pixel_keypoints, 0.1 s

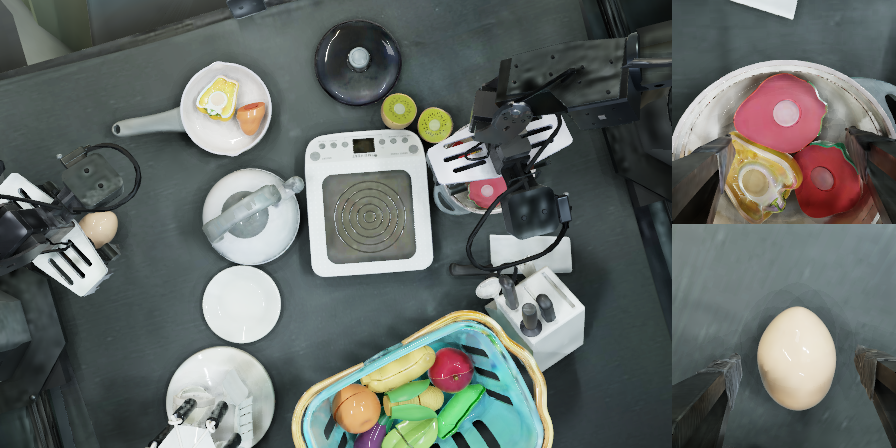R -306 7 754, 13 -9 99, 67 74 -2, 62. L 185 -58 748, 10 33 94, -95 30 0, 62. Camera 788, 0 -3 -100

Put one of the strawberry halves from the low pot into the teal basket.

R205528513242475511285545511 L663367515619447514681418512
